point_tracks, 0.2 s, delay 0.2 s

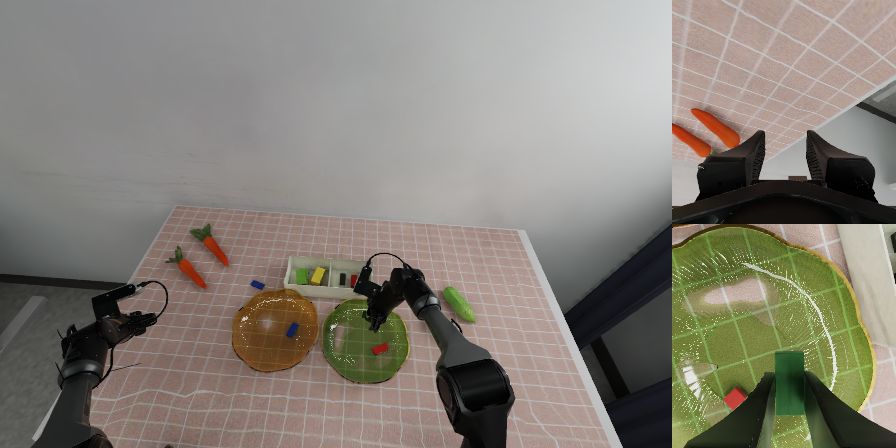R 97 253 882, -27 58 77, 34 -69 64, 18. L -509 252 788, -27 18 95, -90 31 -32, 36. Camera 903, 3 -68 -73
0: (387.8, 297.5, 0.790)
1: (369.0, 320.9, 0.870)
2: (372.8, 308.9, 0.894)
10: (112.2, 332.0, 0.675)
11: (118.9, 329.9, 0.779)
12: (143.6, 320.5, 0.797)

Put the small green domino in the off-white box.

0: (378.2, 279.1, 0.807)
1: (361.0, 297.8, 0.899)
2: (365.5, 291.3, 0.913)
10: (112.3, 332.0, 0.675)
11: (118.8, 330.0, 0.779)
12: (143.6, 320.6, 0.797)
